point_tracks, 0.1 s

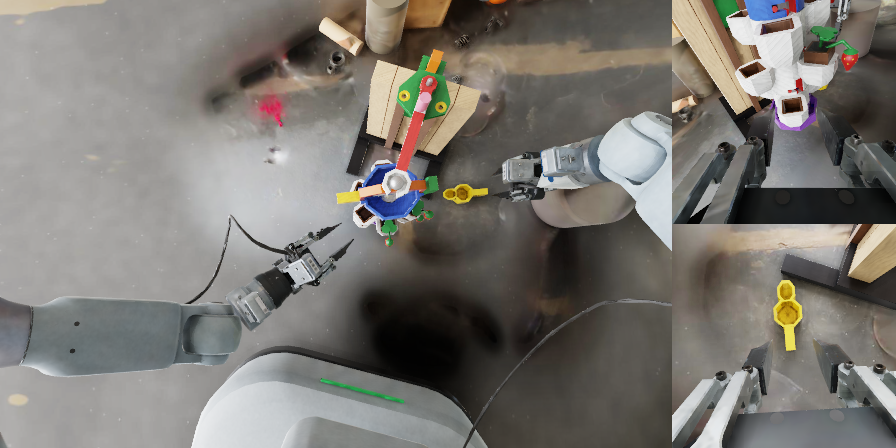R 344 -84 840, -31 7 95, -5 -100 6, 40. L 14 20 758, 74 -55 39, 56 82 8, 38. Camera 967, -5 -7 -100
0: (540.8, 174.3, 0.726)
1: (496.9, 199.0, 0.838)
2: (494.8, 171.4, 0.842)
10: (295.1, 270.8, 0.711)
11: (351.7, 246.5, 0.761)
12: (335.0, 221.9, 0.756)

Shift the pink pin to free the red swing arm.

0: (556.0, 168.7, 0.696)
1: (500.6, 193.7, 0.801)
2: (499.6, 164.1, 0.804)
10: (286.8, 279.6, 0.702)
11: (345.8, 253.8, 0.745)
12: (330.0, 228.7, 0.733)
